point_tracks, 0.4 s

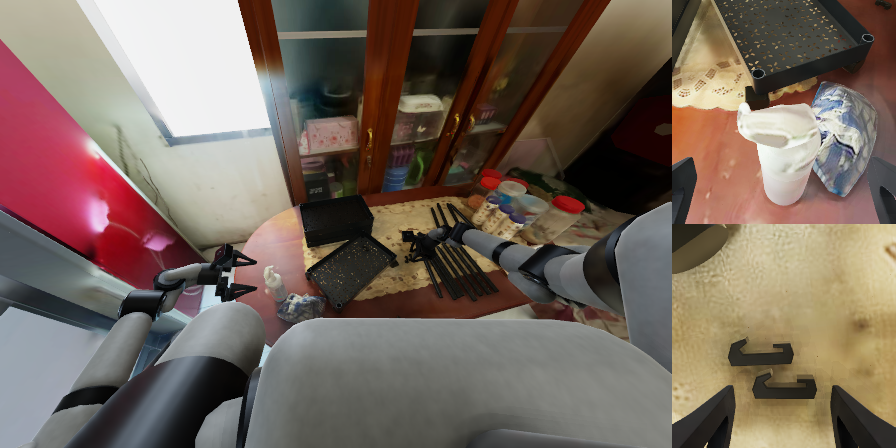R 328 134 800, -33 63 70, 15 -70 70, 49. L -253 155 572, 83 17 53, 29 68 -67, 89. Base. Camera 691, 0 -70 -72
0: (432.8, 239.3, 0.715)
1: (414.4, 262.3, 0.776)
2: (412.1, 249.0, 0.824)
10: (205.6, 274.0, 0.509)
11: (252.8, 291.5, 0.536)
12: (252.9, 260.4, 0.609)
base: (0.000, 0.000, 0.000)

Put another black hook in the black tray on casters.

0: (431.8, 240.3, 0.721)
1: (413.2, 261.6, 0.786)
2: (411.4, 250.7, 0.825)
